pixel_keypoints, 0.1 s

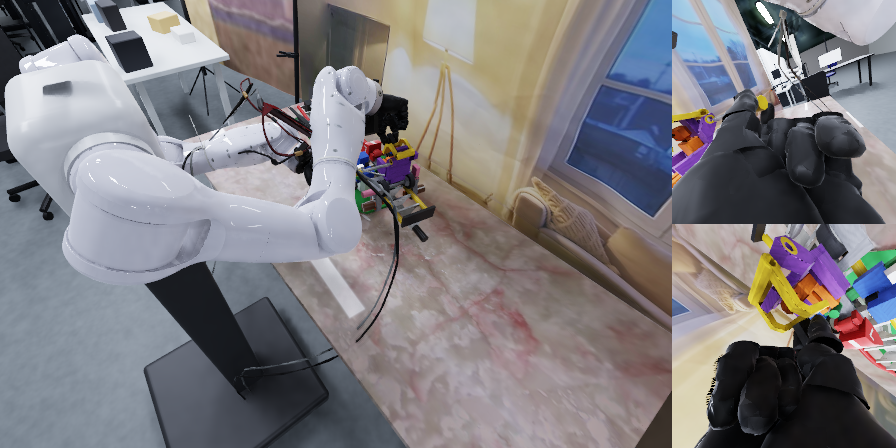R 145 -231 863, 0 60 80, -92 31 -24, 9, tips -7 -140 175, -8 -162 177, -18 -134 104, -4 -136 98, 14 -135 95. L 39 -123 789, 84 -22 -49, 30 95 9, 13, tips 16 142 190, 14 166 179, 1 131 108, 14 131 99, 30 132 94. Camera 773, 0 -66 -75

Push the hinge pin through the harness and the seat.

R561313504557372501550375503t499500500i500499500l500500500 L477446500516432499515421501t500500500i500500500
